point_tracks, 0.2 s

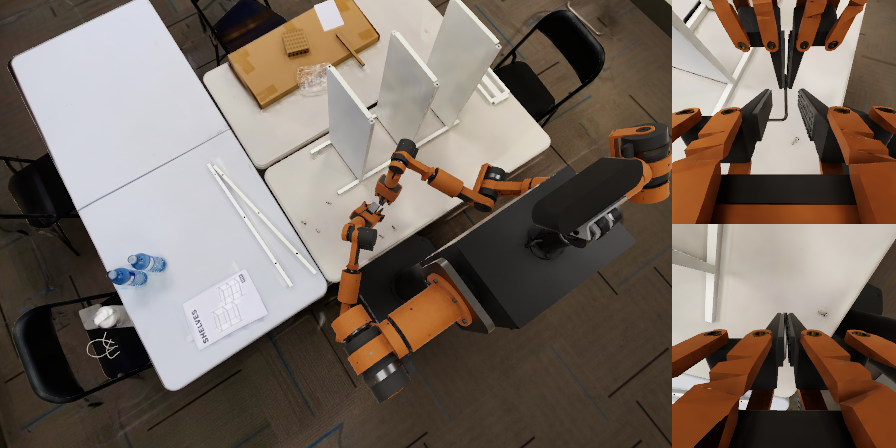R 184 -87 1309, 0 25 97, 80 58 -15, 3. L 159 -62 1289, 39 -27 88, 79 59 -17, 30. Camera 1400, 0 -25 -97
0: (387.0, 191.4, 1.193)
1: (380.1, 200.2, 1.311)
2: (384.9, 203.6, 1.308)
10: (367.4, 215.9, 1.184)
11: (382.0, 211.9, 1.285)
12: (371.6, 204.5, 1.293)

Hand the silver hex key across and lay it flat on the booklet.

0: (386.4, 191.6, 1.192)
1: (380.0, 200.6, 1.310)
2: (384.2, 203.6, 1.306)
10: (367.4, 216.7, 1.194)
11: (380.1, 211.4, 1.297)
12: (373.3, 206.6, 1.303)
